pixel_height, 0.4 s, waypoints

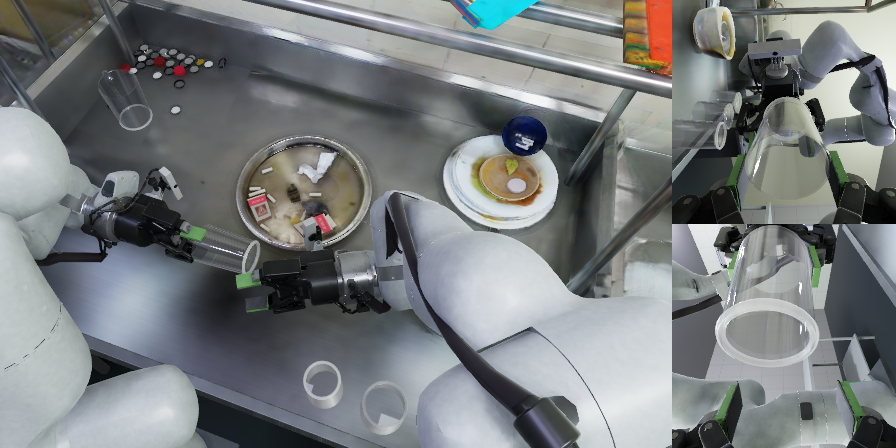R -159 747 345, -99 0 -15, 0 100 -1, 86. L -228 737 431, 94 -1 -33, -1 -100 0, 71. Camera 974, 0 84 54, 100 0 0

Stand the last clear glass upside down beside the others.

R241294228 L207247234500500500459
